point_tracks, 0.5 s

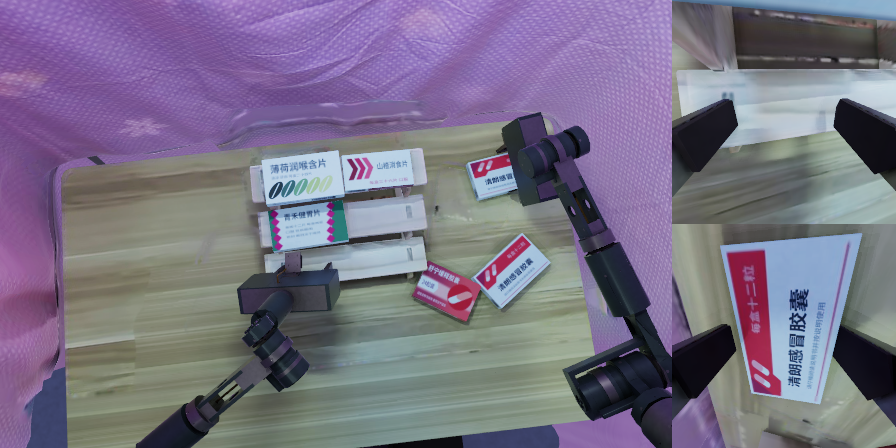R 344 -106 1114, -4 5 100, 25 97 -4, 78. L -55 88 1037, 18 -20 96, 98 -7 -20, 80. Camera 1099, 0 -21 -98
0: (533.2, 160.3, 0.995)
1: (503.3, 146.5, 1.116)
2: (516.2, 194.3, 1.112)
10: (289.2, 292.8, 0.921)
11: (332.9, 270.4, 1.027)
12: (280.4, 273.4, 1.047)

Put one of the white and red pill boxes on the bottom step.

0: (529.8, 155.9, 1.000)
1: (500.7, 146.4, 1.124)
2: (514.8, 193.7, 1.114)
10: (288.5, 293.9, 0.925)
11: (332.1, 271.7, 1.030)
12: (279.8, 274.7, 1.050)
